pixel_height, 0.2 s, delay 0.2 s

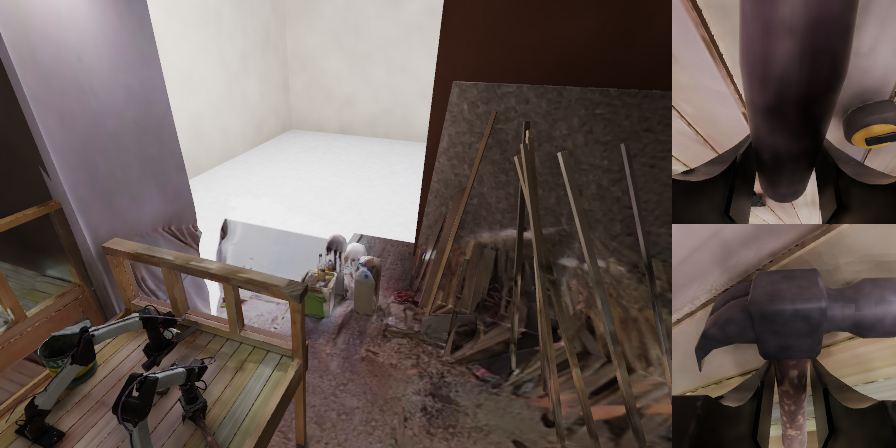R -566 1358 890, -1 100 3, 77 -1 64, 29. L -844 1296 1127, 0 100 1, 89 1 -46, 43. Camera 1363, 0 45 89, 100 0 0

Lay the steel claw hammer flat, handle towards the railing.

R199422001495499499471 L158355099504458489457
